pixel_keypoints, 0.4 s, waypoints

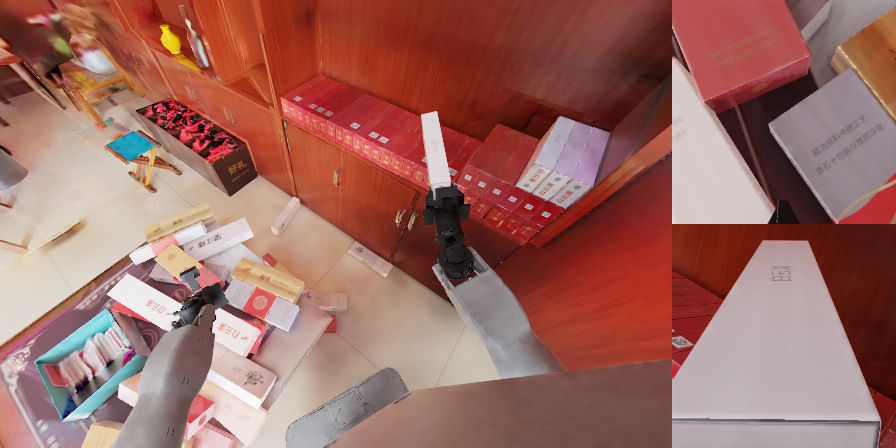R 270 -95 658, 6 -86 51, 94 -12 -31, 41. L -389 221 789, -32 4 95, 84 -45 30, 0. Base. Head -26 55. Camera 998, 0 -57 -82

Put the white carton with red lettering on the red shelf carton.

R623489511618432497626432516 L369621499378604499371609499 B500500500 E500500
